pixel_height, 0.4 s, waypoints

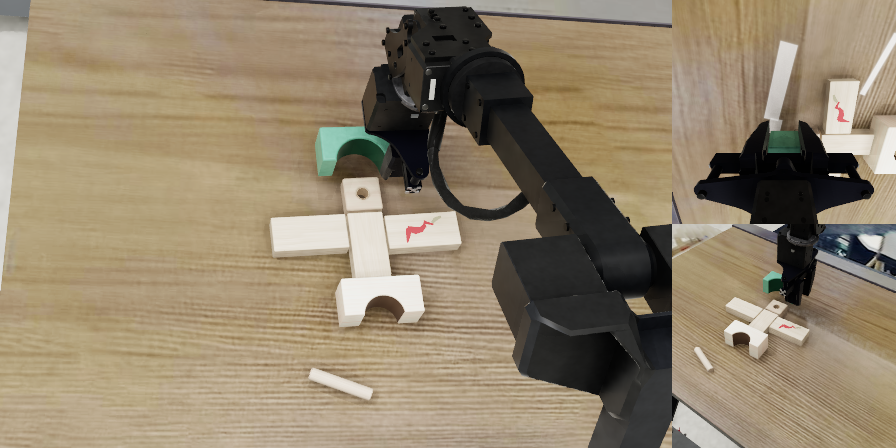R 153 700 378, 0 100 1, 11 1 -99, 28. Camera 738, 14 90 40, 99 -15 0

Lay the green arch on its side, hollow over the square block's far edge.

R397166022498498500489
